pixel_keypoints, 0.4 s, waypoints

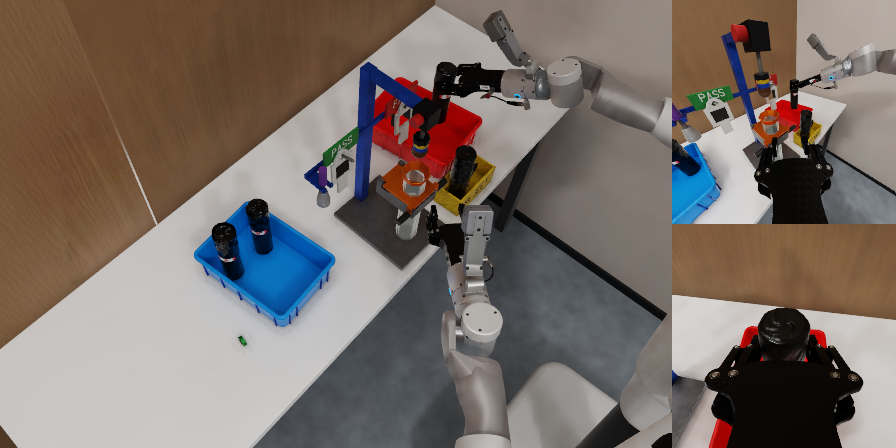R 234 -310 1363, -77 -18 61, 54 -71 46, 42. L 204 -23 1163, -7 -73 68, 100 -5 4, 44. Camera 1183, 0 -55 -84

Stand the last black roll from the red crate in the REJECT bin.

R705348470645353472648344458 L624557500630480500593483500
